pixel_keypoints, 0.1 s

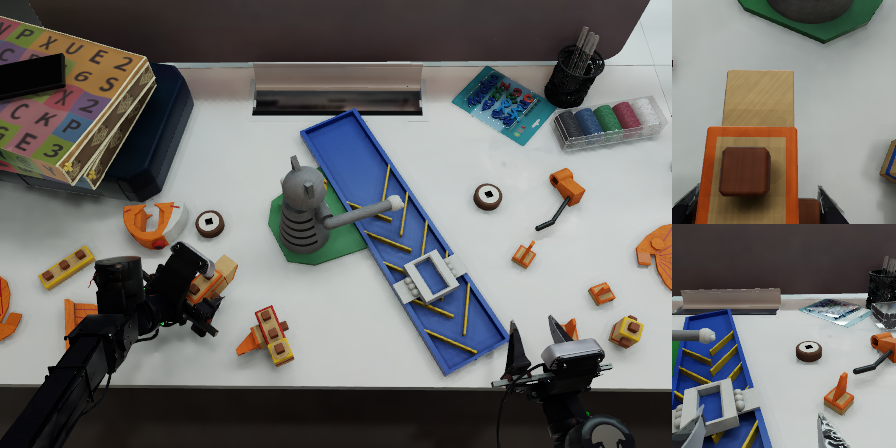R 282 146 800, -16 -84 52, 99 -11 12, 53. L -215 111 932, 46 -15 88, 79 52 -32, 54. Camera 938, -2 -47 -88

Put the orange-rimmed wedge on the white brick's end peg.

R719772494657656486701639492 L319621481385607482374587471
